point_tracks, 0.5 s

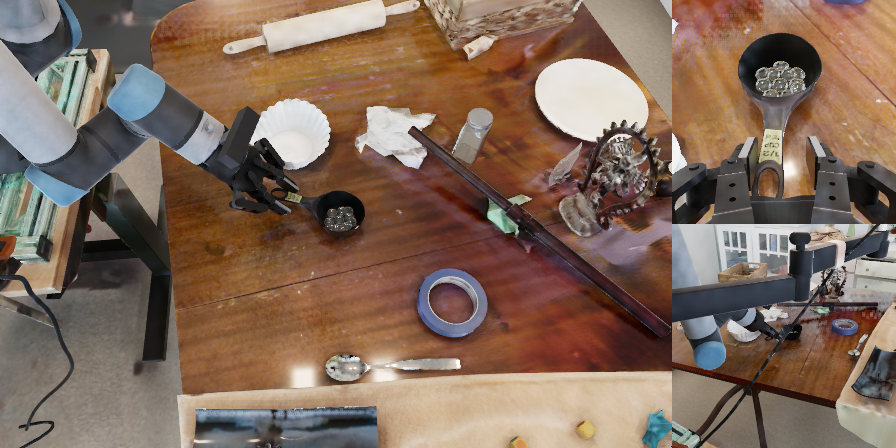R -90 -47 802, 67 48 56, -25 86 -44, 36. Camera 738, 0 -46 -89
0: (228.2, 157.6, 0.735)
1: (288.9, 183.3, 0.814)
2: (279.3, 210.4, 0.789)

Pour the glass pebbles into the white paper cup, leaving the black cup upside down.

0: (221.2, 164.0, 0.738)
1: (284.4, 185.9, 0.815)
2: (276.1, 213.4, 0.790)
